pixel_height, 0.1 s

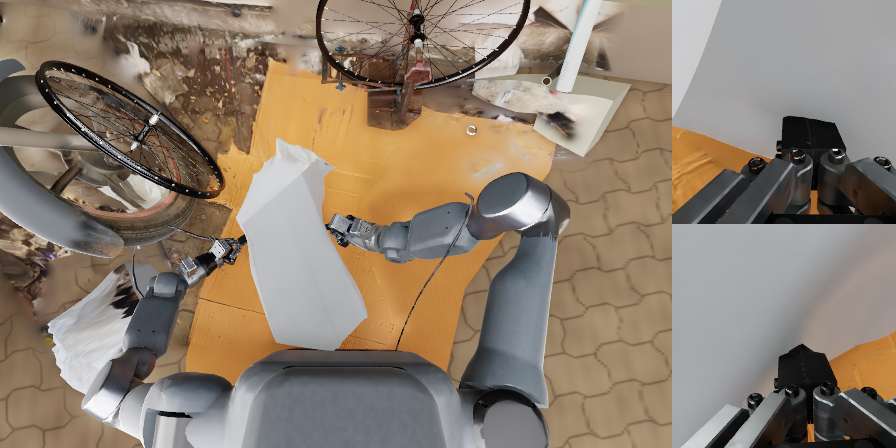R -59 1160 260, -65 69 31, 38 -4 92, 0. L -294 1215 246, 70 37 61, 65 1 -76, 0. Camera 1319, -2 97 22, 100 2 0

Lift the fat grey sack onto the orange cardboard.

R323236150496494501500 L255235102500502499500
